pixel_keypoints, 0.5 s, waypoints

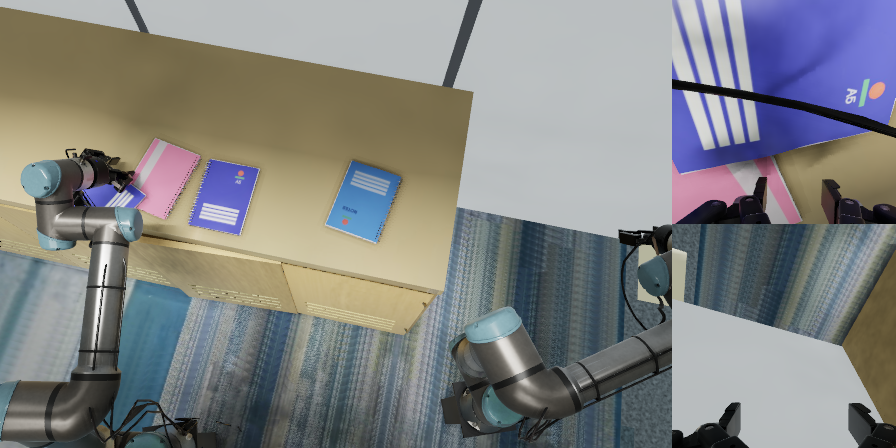R 783 20 1429, -7 -14 99, -99 9 -5, 88. L -560 -148 1442, 19 -18 96, -74 -67 2, 49. Camera 1753, 0 -35 -94

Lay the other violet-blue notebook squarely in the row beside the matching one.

L269537444274481426289508450
